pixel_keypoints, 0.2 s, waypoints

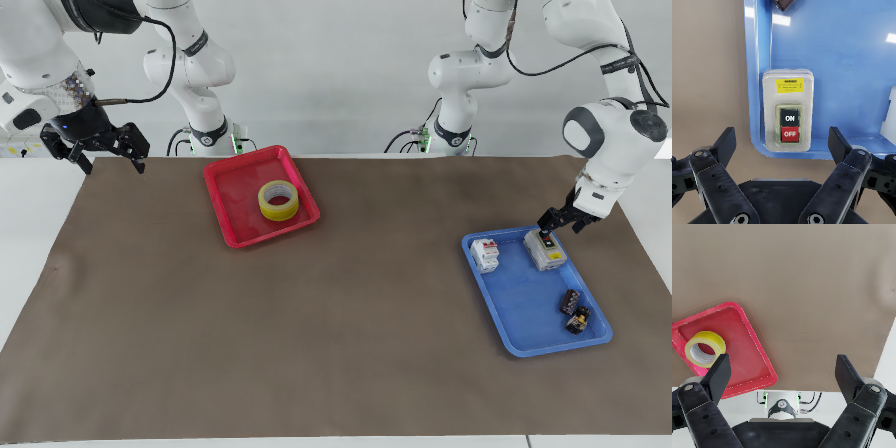R -399 -97 708, -2 52 85, -100 3 -5, 89. L 555 24 977, -2 59 81, -98 15 -13, 88. Camera 889, 2 -59 -81

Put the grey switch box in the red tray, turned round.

L738486529694533526735523527
